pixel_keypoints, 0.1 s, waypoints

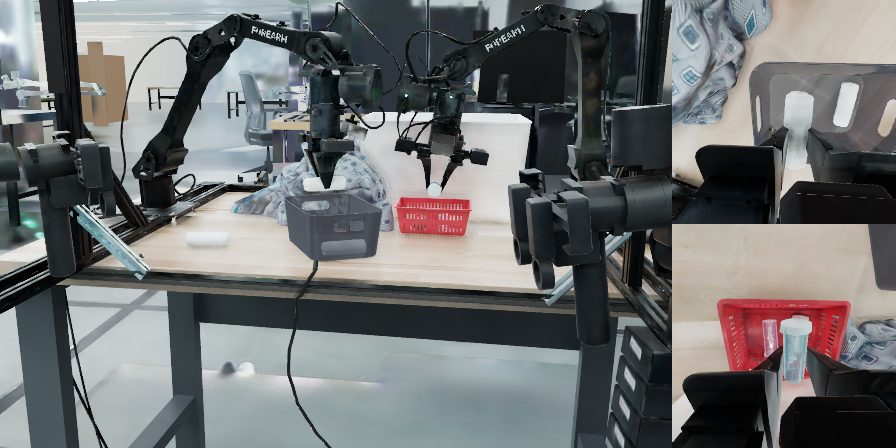R 200 -76 1326, -14 96 25, -98 -17 12, 21. L -22 -80 1230, 0 97 22, 32 21 -92, 16. Camera 316, 0 -97 -22

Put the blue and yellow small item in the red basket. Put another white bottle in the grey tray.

R609356500603445501593443499 L488340500489438506486435494
